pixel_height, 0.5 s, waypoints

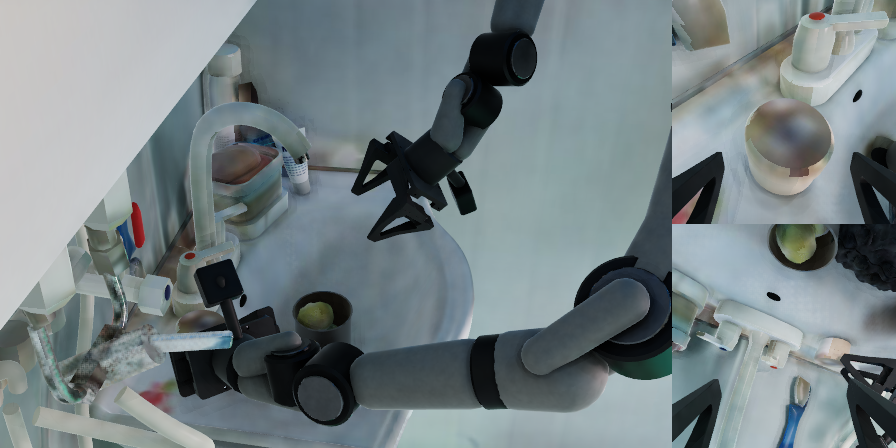R 42 573 902, -69 72 4, 23 26 -94, 79. L -150 664 760, -45 40 80, 87 -1 49, 80. Camera 830, 0 55 84, 100 0 0

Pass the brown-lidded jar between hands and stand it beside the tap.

R369211257500500500502 L229339210498499499502
